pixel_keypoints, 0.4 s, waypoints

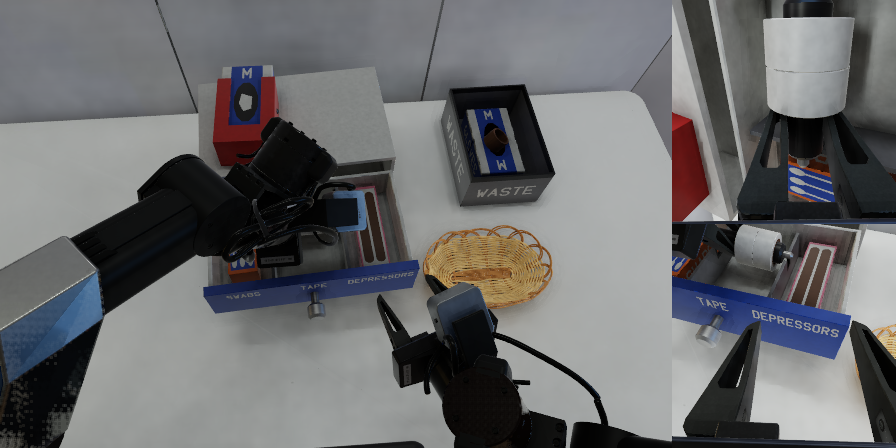R 79 77 537, -38 -62 69, 92 -35 19, 57. L -58 -7 635, 14 -1 99, 9 100 0, 24. Camera 686, 0 -47 -88

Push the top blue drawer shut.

R635747500539628499606586500 L425506524458520518455483518
